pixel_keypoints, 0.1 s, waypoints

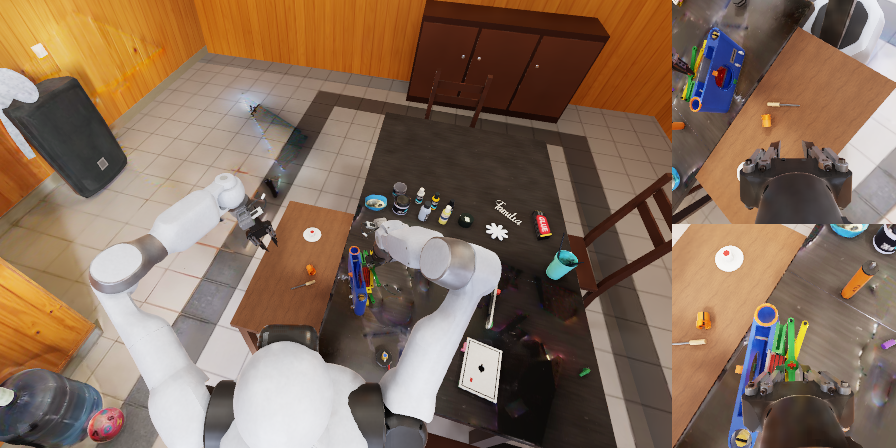R 135 158 1220, -9 41 91, 96 -20 19, 23. L -228 84 1176, 29 62 73, -88 48 -5, 35. Camera 1162, 2 -63 -77

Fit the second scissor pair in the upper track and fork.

R541549499532565501536563497 L421504500429542500445529500
